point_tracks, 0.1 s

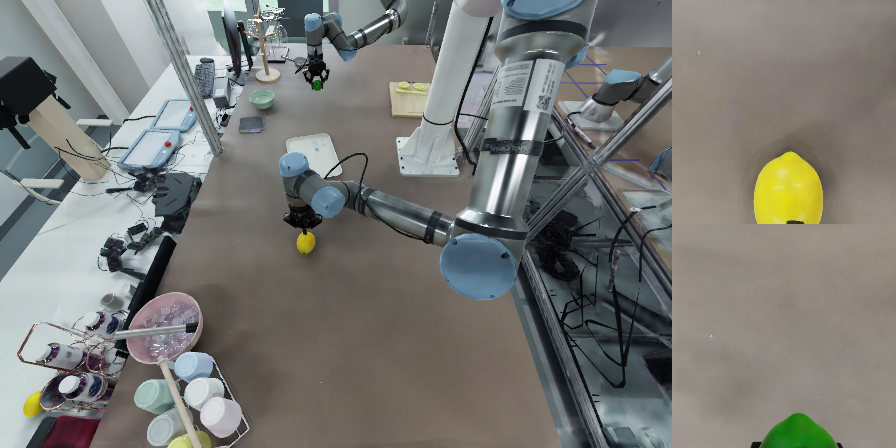R -102 -742 1541, 1 58 82, -99 12 -7, 50. L -107 23 987, 0 58 82, 100 6 -5, 0. Camera 922, -1 -58 -81
0: (315.7, 63.7, 1.443)
1: (323.6, 86.2, 1.543)
2: (310.8, 87.3, 1.538)
10: (301.5, 209.0, 0.889)
11: (308.0, 230.7, 0.986)
12: (302.2, 230.3, 0.987)

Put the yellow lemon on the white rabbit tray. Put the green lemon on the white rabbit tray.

0: (315.7, 63.7, 1.443)
1: (319.9, 86.5, 1.542)
2: (314.5, 87.0, 1.540)
10: (301.2, 210.9, 0.895)
11: (313.3, 232.7, 0.992)
12: (296.3, 231.5, 0.995)
